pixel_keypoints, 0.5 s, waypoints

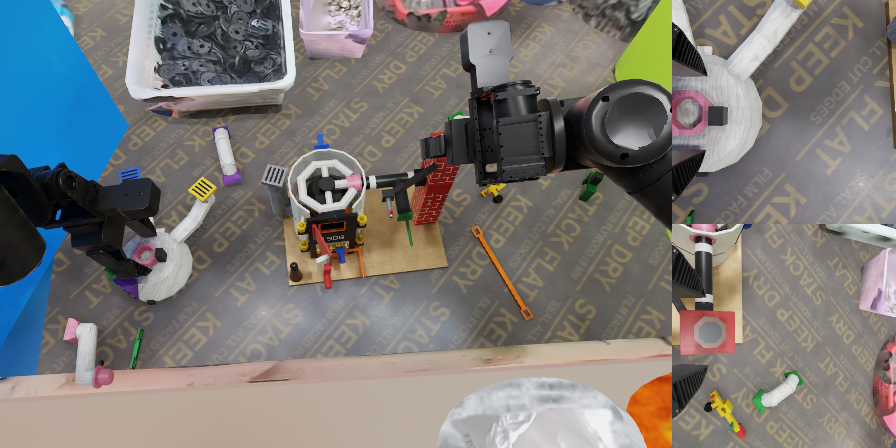R 168 -111 732, -6 -8 99, 99 -11 5, 55. L -322 49 860, 26 41 88, 3 90 -43, 61. Camera 873, 0 -42 -91

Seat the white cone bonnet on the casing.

R644376500589390500642382500 L267500505313552519314536489
